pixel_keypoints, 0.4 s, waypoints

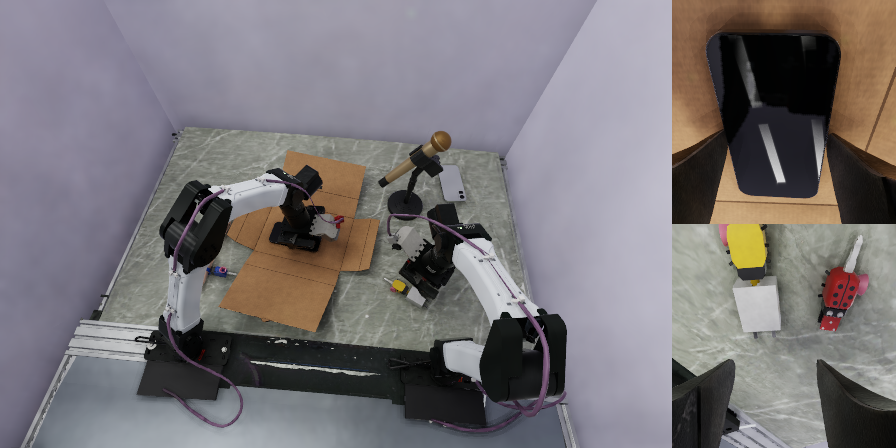R 234 152 901, -18 41 89, 60 -67 43, 61. L -112 34 1040, 20 53 82, -24 84 -49, 72. Camera 924, 2 -53 -85

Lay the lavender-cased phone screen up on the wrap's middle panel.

R614578494581619490597577497 L449483500459529510464507490
